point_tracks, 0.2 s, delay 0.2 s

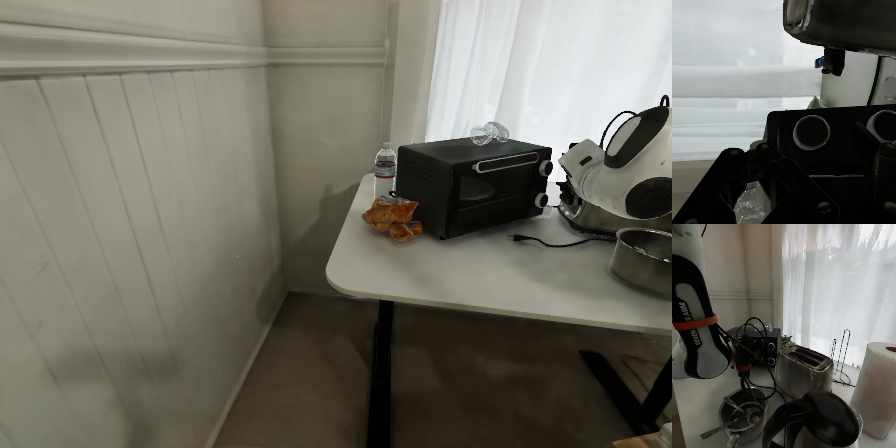R 569 -137 819, 24 -29 93, 1 96 30, 68. Camera 416, -1 -89 -45
0: (586.3, 176.9, 0.708)
1: (567.2, 151.5, 0.806)
2: (560.4, 186.7, 0.832)

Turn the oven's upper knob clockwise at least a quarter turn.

0: (579.2, 178.8, 0.714)
1: (559.6, 153.1, 0.812)
2: (552.0, 188.1, 0.839)
